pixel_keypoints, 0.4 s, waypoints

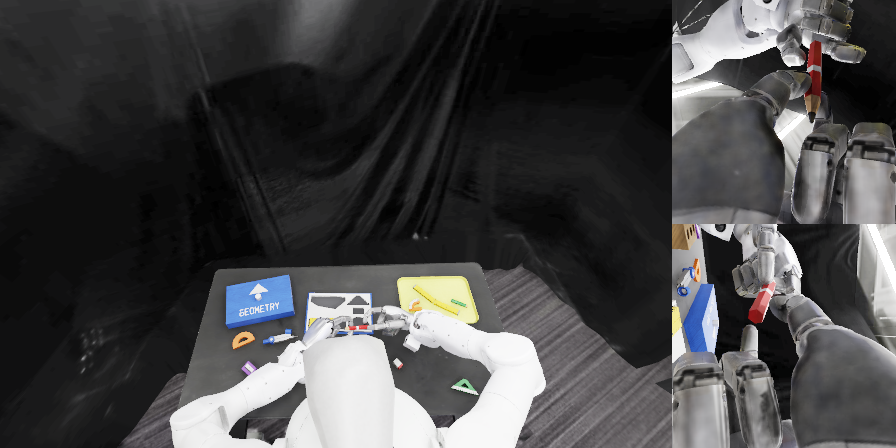R 109 349 1125, -92 30 -26, 33 19 -93, 26, tips -45 -79 198, -43 -111 197, -22 -77 99, -3 -78 93, 16 -85 82. L 54 352 1101, 94 -1 35, -12 -94 31, 9, tips -44 82 193, -45 99 192, -28 75 100, -8 77 94, 9 86 86. Camera 1231, -3 -66 -75

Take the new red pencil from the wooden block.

R557633496524647500530659491t500500500i500500500 L482661500515650499516660501i500500500r500500500
